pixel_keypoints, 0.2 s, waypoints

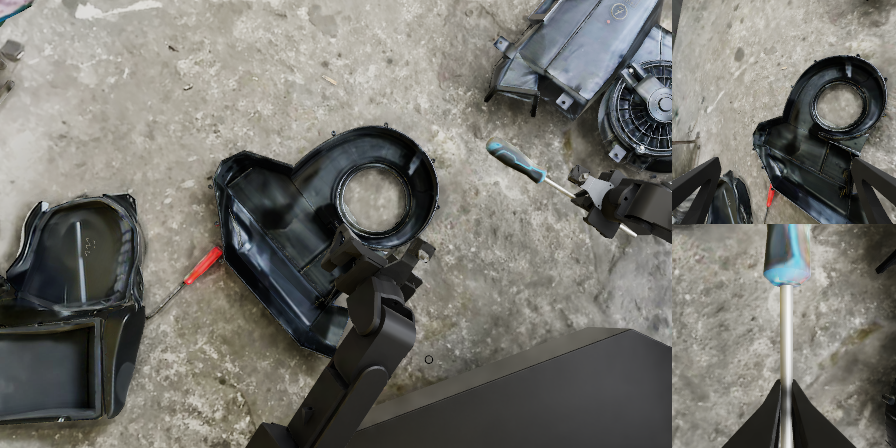R 433 -43 1352, -37 -11 92, 52 -85 10, 7. L 46 34 1134, -11 -64 76, 74 46 49, 99. Camera 1465, 0 -12 -99

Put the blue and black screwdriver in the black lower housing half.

R780463486728462487733447486 L543620500559560501501506499
